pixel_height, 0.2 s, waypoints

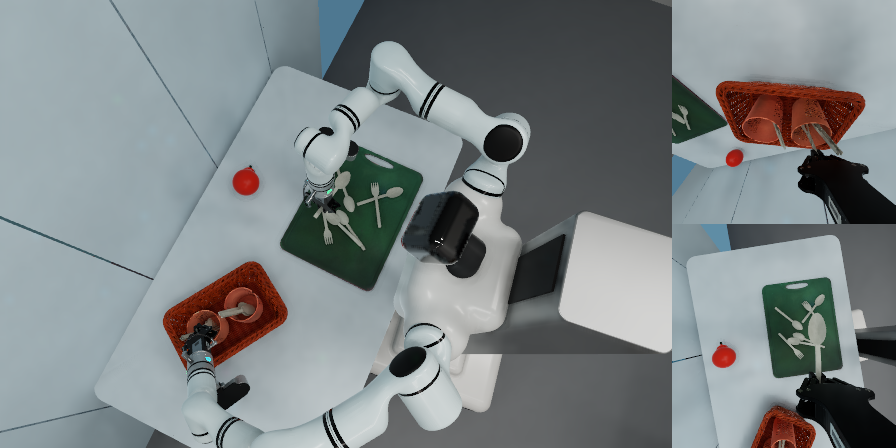R -33 1051 358, 0 100 0, 82 0 -57, 9. L -354 1150 63, -32 77 56, -80 10 -60, 3. Camera 1312, 0 96 29, 100 0 0

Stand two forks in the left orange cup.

R323207262500500500491 L199329158500500500514
